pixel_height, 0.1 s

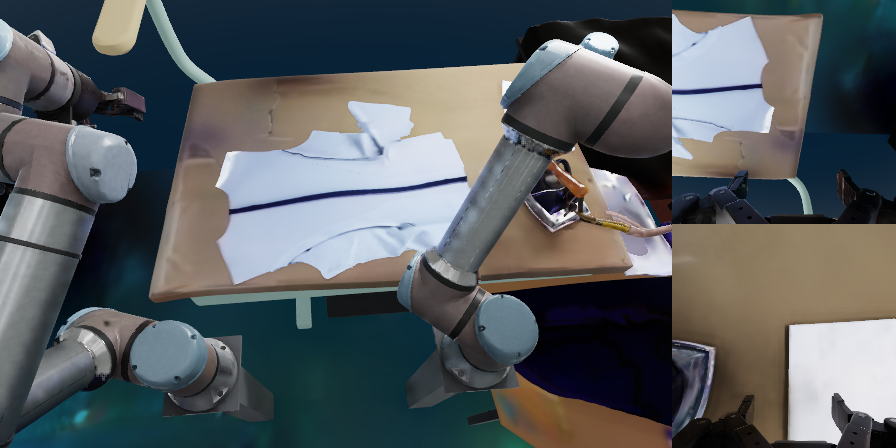R 593 922 814, 0 100 0, 17 0 98, 78. L -402 525 519, -4 87 50, -100 1 -9, 88. Camera 958, -1 87 49, 100 1 0

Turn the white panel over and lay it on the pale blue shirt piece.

R538143013500500500459
